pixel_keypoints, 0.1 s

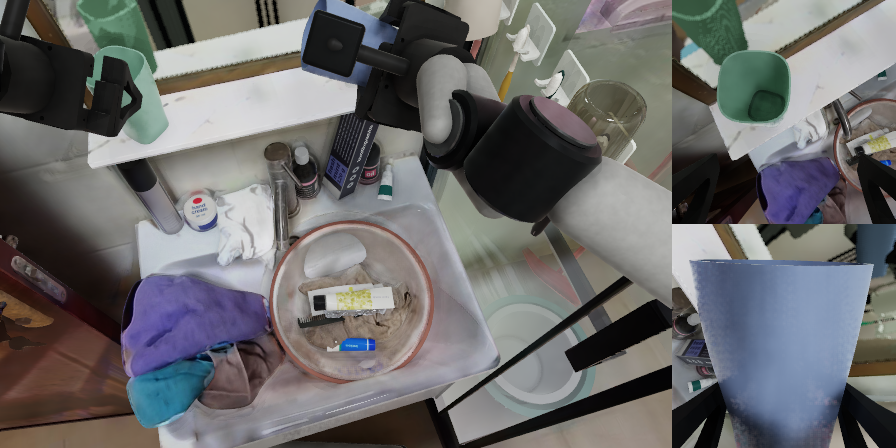R 44 -175 495, -35 -45 82, 30 -89 -36, 66. L -246 -135 478, 13 -16 98, 96 25 -9, 88. Camera 954, -1 -48 -88

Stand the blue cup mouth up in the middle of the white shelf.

R594297549512308519545201536 L160275500310320500208283501
